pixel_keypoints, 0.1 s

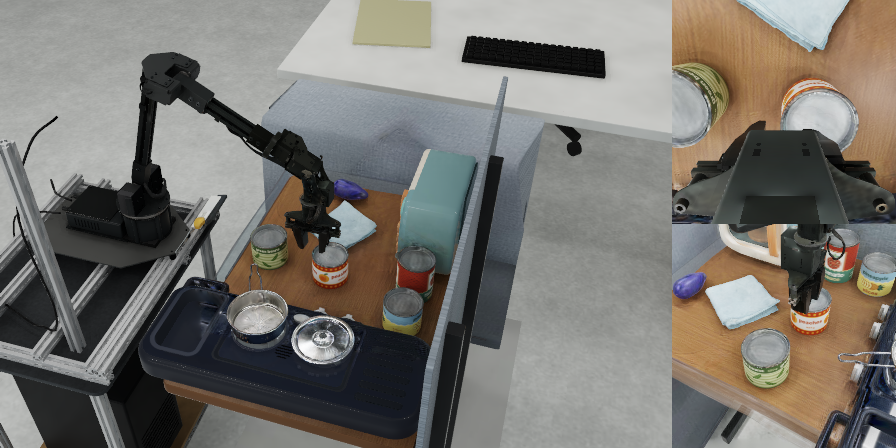R -40 32 1296, 1 76 65, 96 19 -22, 28. Camera 956, 0 -75 -66

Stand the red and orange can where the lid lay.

R477451505464526505492534504
